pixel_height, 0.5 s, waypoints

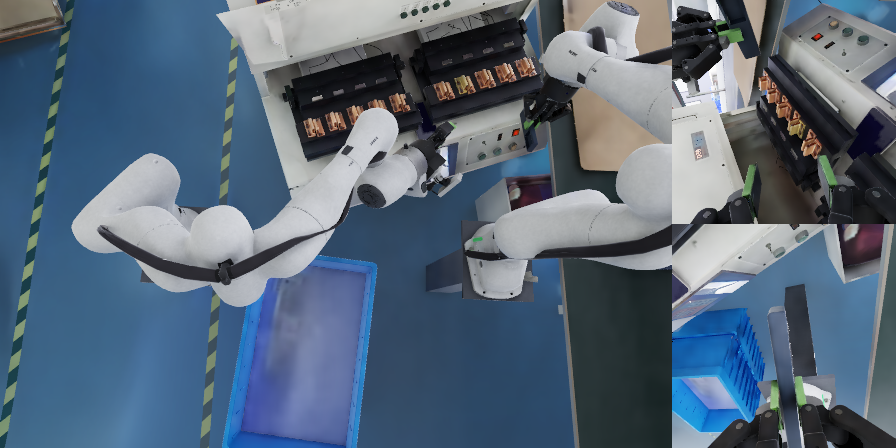R 543 1081 505, -16 93 -33, 98 12 -16, 15. L 300 1055 468, 63 44 63, -31 90 -31, 57. Camera 1258, 1 98 20, 100 -1 0

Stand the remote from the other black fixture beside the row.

R589141169517426507485 L446134201500501500499
